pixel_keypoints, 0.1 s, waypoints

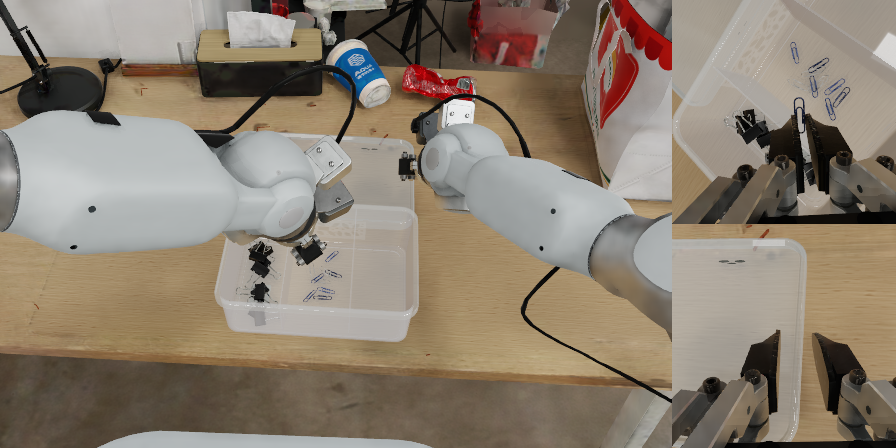R 129 -83 1143, -9 -1 100, 99 6 9, 24. L -47 32 957, 5 25 97, 60 77 -23, 6. Camera 865, 1 -66 -75

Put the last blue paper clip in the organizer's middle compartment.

R596415500565422500594424500 L471517525481549525471534522
